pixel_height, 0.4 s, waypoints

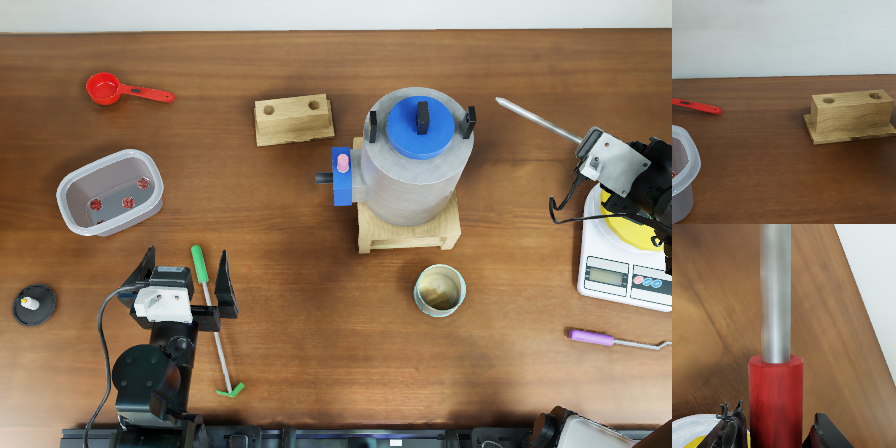R 371 693 348, -10 65 75, 43 -65 62, 17. L -205 715 215, 3 13 99, 100 0 -3, 95. Camera 898, -1 94 35, 100 1 0

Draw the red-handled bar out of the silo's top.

R585183152450533520483 L188258184
